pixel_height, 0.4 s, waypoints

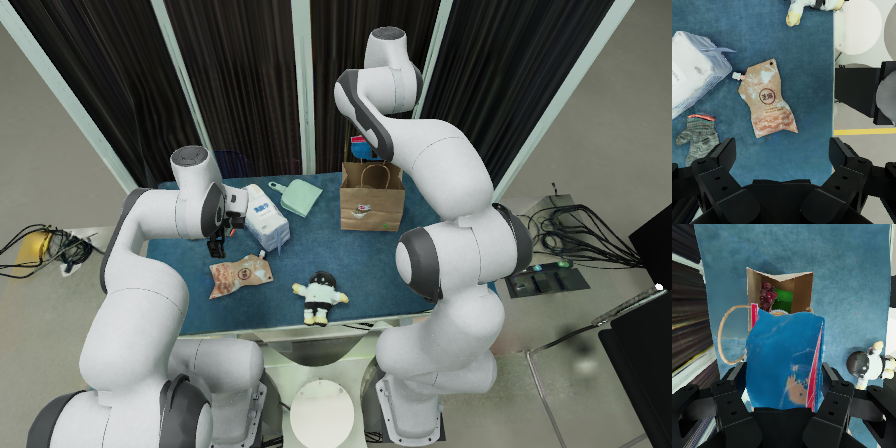R 121 814 763, 1 100 -1, 2 -1 -100, 65. L -276 912 507, -2 100 -2, 2 -1 -100, 85. Camera 1220, 2 85 52, 100 -2 0

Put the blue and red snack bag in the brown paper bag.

R368159334502500500499
